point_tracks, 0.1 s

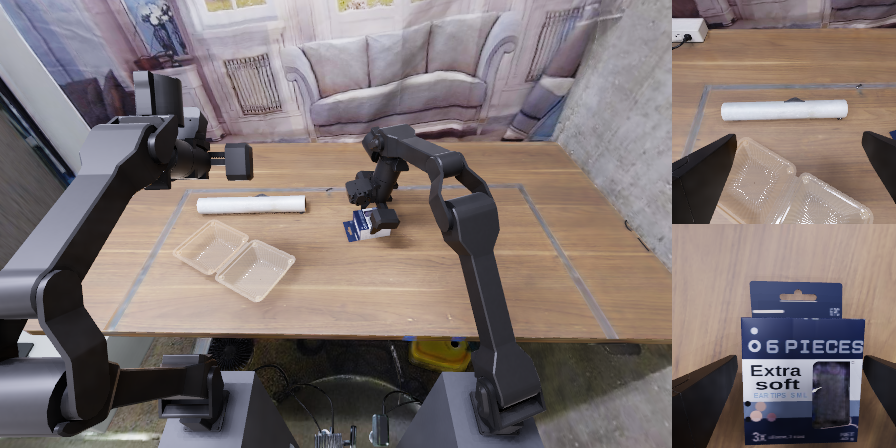R 86 -15 833, -21 68 70, -21 -73 65, 86. L -236 -109 607, 1 -10 100, 100 -2 -1, 86. Camera 631, -2 -69 -72
0: (382.9, 183.4, 0.748)
1: (374.3, 233.3, 0.798)
2: (363.4, 204.5, 0.867)
10: (182.8, 160.9, 0.487)
11: (240.9, 166.8, 0.606)
12: (186.3, 167.8, 0.607)

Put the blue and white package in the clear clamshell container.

0: (380.9, 189.0, 0.760)
1: (372.3, 237.5, 0.811)
2: (362.2, 209.0, 0.878)
10: (182.8, 160.9, 0.487)
11: (241.0, 166.8, 0.606)
12: (186.3, 167.7, 0.607)
